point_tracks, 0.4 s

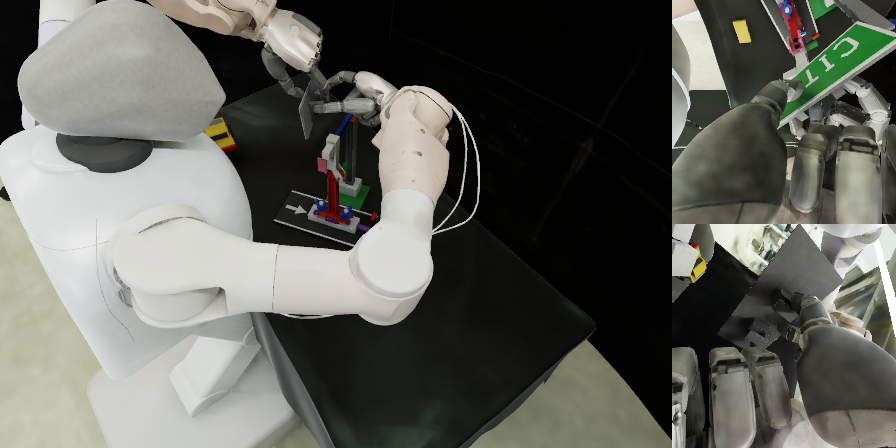R -25 -244 915, -90 18 38, -16 69 -70, 60, tips -54 -63 202, -51 -136 201, -22 -78 97, -3 -80 91, 16 -85 80. L -53 -259 908, 20 51 84, 98 -2 -22, 18, tips -41 83 193, -41 110 194, -25 78 97, -3 80 93, 15 86 83. Camera 950, -1 -61 -79
0: (379.7, 85.3, 0.869)
1: (327.2, 93.5, 0.943)
2: (320.2, 113.5, 0.887)
3: (-0.054, -0.063, 0.202)
4: (-0.051, -0.136, 0.201)
5: (-0.022, -0.078, 0.097)
6: (-0.003, -0.080, 0.091)
7: (0.016, -0.085, 0.080)
10: (293.1, 44.5, 0.807)
11: (318.6, 94.0, 0.903)
12: (300.5, 95.5, 0.912)
13: (-0.041, 0.083, 0.193)
14: (-0.041, 0.110, 0.194)
15: (-0.025, 0.078, 0.097)
16: (-0.003, 0.080, 0.093)
17: (0.015, 0.086, 0.083)

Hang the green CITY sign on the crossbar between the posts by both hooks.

0: (379.8, 85.2, 0.869)
1: (326.7, 95.2, 0.937)
2: (321.1, 111.3, 0.892)
10: (293.6, 44.5, 0.807)
11: (315.2, 94.4, 0.905)
12: (304.9, 95.2, 0.910)
13: (-0.037, 0.090, 0.189)
14: (-0.038, 0.101, 0.190)
